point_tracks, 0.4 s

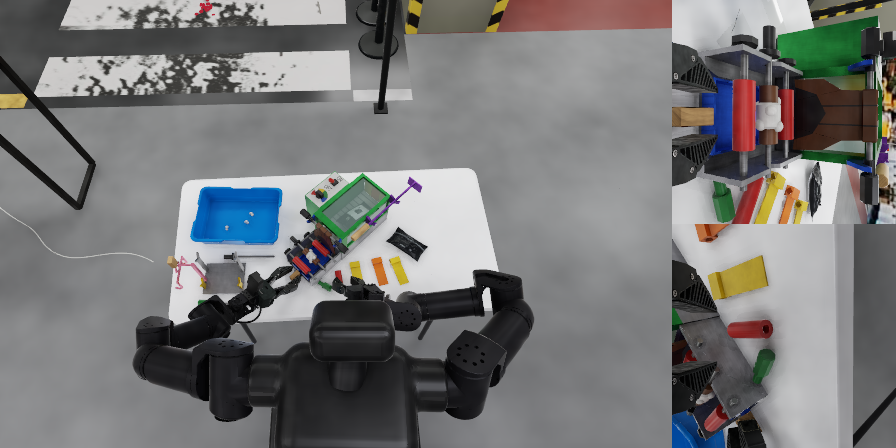R 30 195 1350, -30 -18 94, -95 2 -30, 48. L -151 182 1428, 65 -37 66, 70 63 -34, 41. Camera 1377, -1 -47 -88
0: (356.8, 293.1, 1.237)
1: (354.0, 280.4, 1.360)
2: (335.2, 281.8, 1.340)
10: (268.8, 290.2, 1.349)
11: (299.9, 279.8, 1.417)
12: (288.7, 268.6, 1.438)

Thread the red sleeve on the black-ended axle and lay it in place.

0: (356.8, 293.1, 1.237)
1: (354.0, 280.4, 1.360)
2: (335.2, 281.7, 1.340)
10: (255.2, 297.7, 1.289)
11: (287.9, 287.6, 1.362)
12: (276.5, 275.3, 1.381)
